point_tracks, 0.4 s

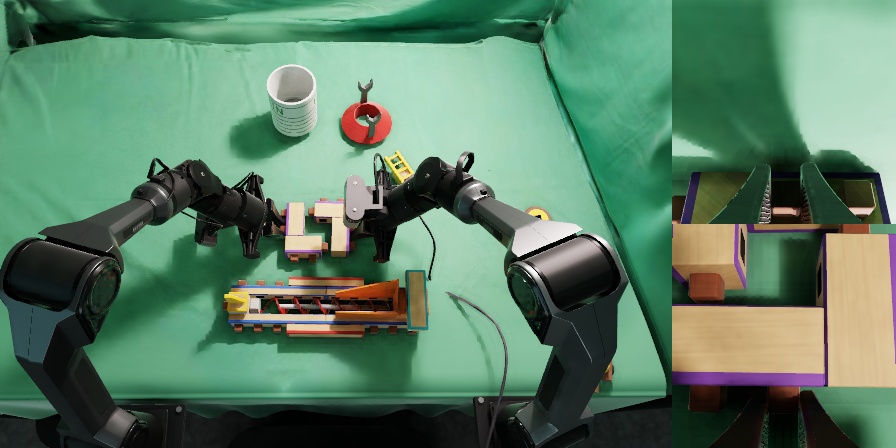R 40 9 897, -51 32 80, 3 -92 39, 13. L -104 10 895, 49 33 81, -1 -92 38, 13. Camera 851, 1 -38 -92
0: (398.7, 205.2, 0.801)
1: (358.0, 237.4, 0.891)
2: (358.2, 220.4, 0.903)
10: (233.8, 205.4, 0.798)
11: (278.1, 221.1, 0.901)
12: (277.5, 238.1, 0.889)

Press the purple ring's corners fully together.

0: (390.5, 206.8, 0.801)
1: (350.6, 235.4, 0.893)
2: (350.7, 225.1, 0.901)
10: (233.8, 205.3, 0.798)
11: (277.9, 224.3, 0.899)
12: (277.5, 234.7, 0.891)
